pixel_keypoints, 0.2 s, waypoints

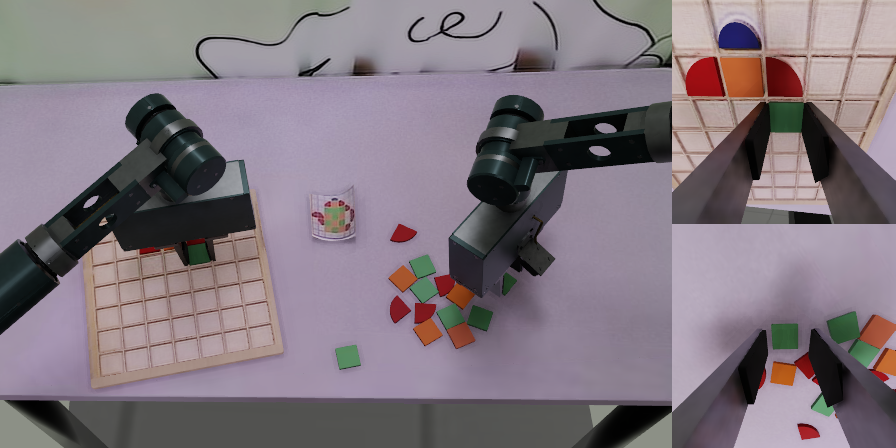R 199 57 1008, 12 54 83, -66 67 -34, 33. L -168 32 1031, 0 45 89, 98 -17 8, 24. Camera 953, 0 -46 -89

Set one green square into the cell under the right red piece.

R673487506681548504657592505 L346469500378536500348544500
